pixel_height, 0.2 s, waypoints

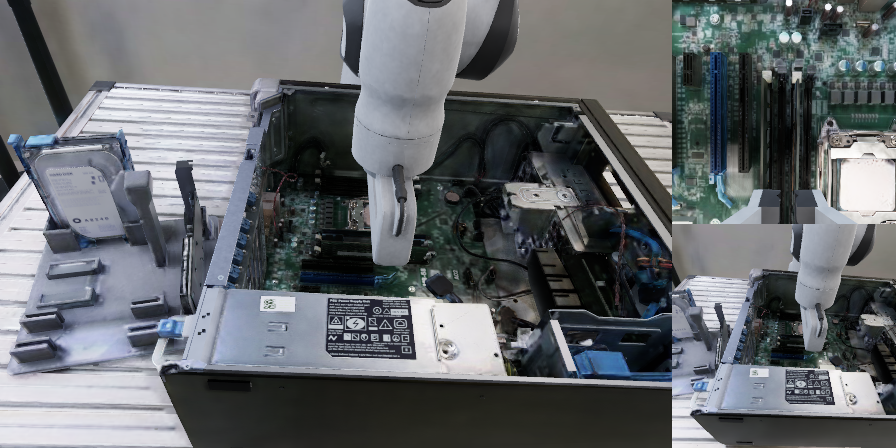R 78 387 397, 1 100 0, 1 0 100, 8. Camera 458, 4 70 72, 100 -6 0

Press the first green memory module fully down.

R378212089500501501501
